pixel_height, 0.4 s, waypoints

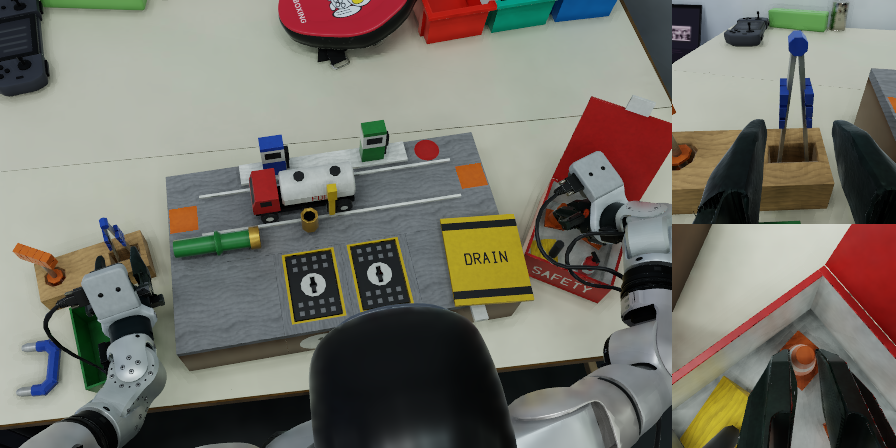R 331 809 451, -31 76 57, 88 0 48, 14. L -284 753 349, -34 14 93, 94 -1 34, 36. Camera 849, 0 88 47, 100 0 0

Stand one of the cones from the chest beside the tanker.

R565208053500500500490 L118259097500500500501
